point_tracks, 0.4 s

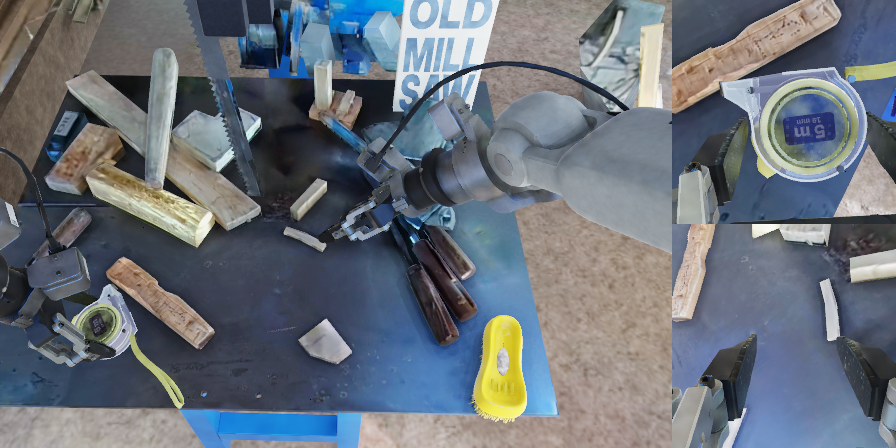R -1 6 764, -68 32 66, 50 -46 73, 55. L -288 128 695, 30 40 87, 47 73 -50, 70. Camera 710, 0 -59 -81
0: (402.3, 197.0, 0.685)
1: (321.1, 241.7, 0.737)
2: (349.0, 216.2, 0.792)
10: (25.8, 301.3, 0.591)
11: (111.8, 359.4, 0.672)
12: (92.5, 299.2, 0.717)

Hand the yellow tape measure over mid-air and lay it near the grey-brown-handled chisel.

0: (376.2, 192.6, 0.700)
1: (311.1, 237.0, 0.771)
2: (334.6, 210.3, 0.811)
10: (18.0, 298.6, 0.615)
11: (86.9, 349.3, 0.705)
12: (76.7, 318.2, 0.730)
